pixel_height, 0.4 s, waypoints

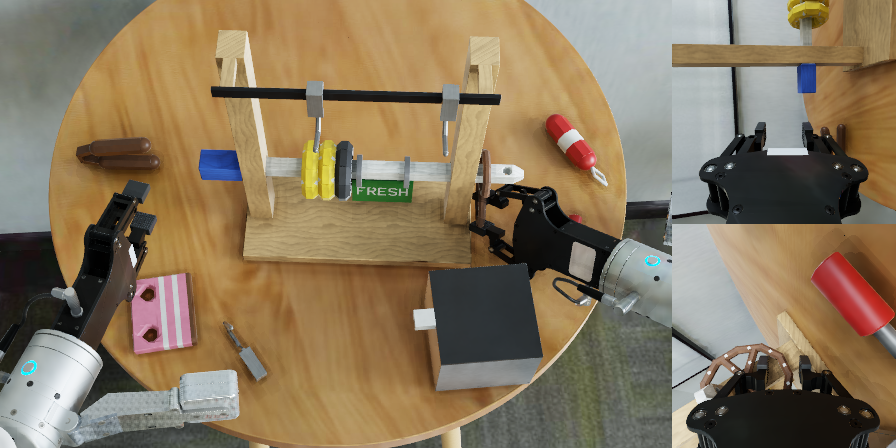R 128 839 430, -74 35 58, -3 84 -54, 27. L -188 738 381, 26 17 95, -4 99 -16, 36. Camera 877, -2 89 45, 100 2 0

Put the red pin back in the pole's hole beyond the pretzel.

R524217047502501488501 L137215140500500500501
